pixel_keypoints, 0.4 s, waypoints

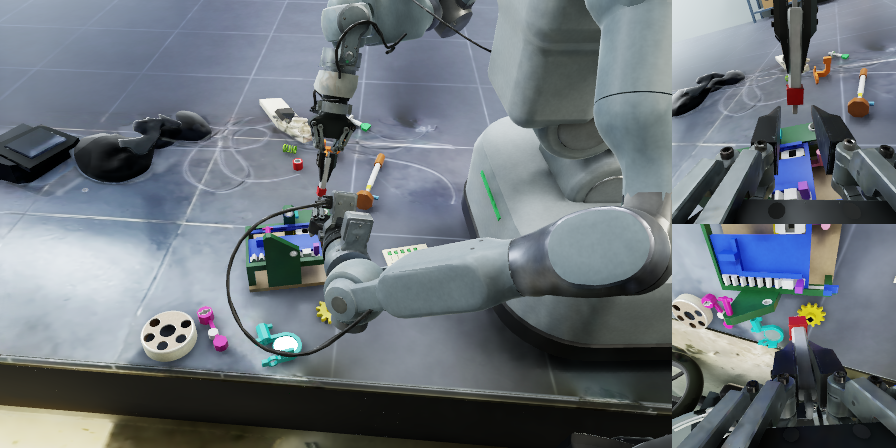R -23 -94 1069, -14 96 26, 96 7 26, 12. L -21 -43 1042, -18 -49 85, 96 9 25, 24. Camera 873, 0 -76 -65

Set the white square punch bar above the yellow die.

R488342514478429525487430520 L511521497503488503484485502
